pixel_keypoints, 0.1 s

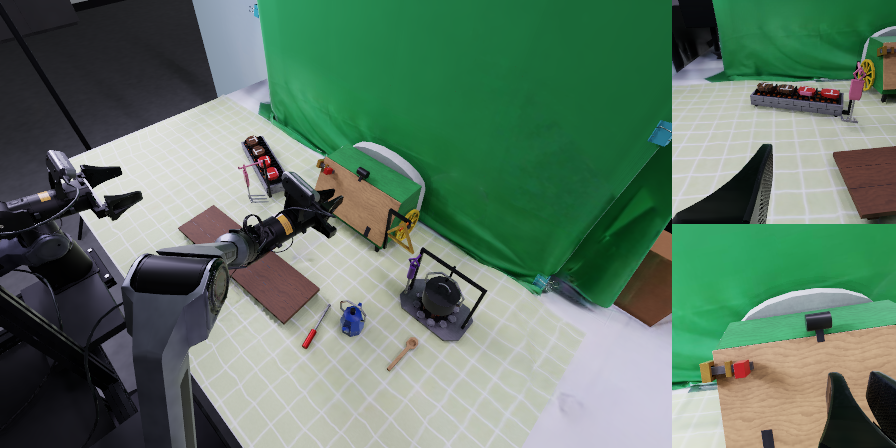R -4 -58 775, 72 -44 54, 67 63 -38, 19. L -464 -89 782, 71 -38 59, 68 57 -46, 100. Camera 698, 0 -66 -75

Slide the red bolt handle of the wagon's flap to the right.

R444479525480440531494457526 L228468500
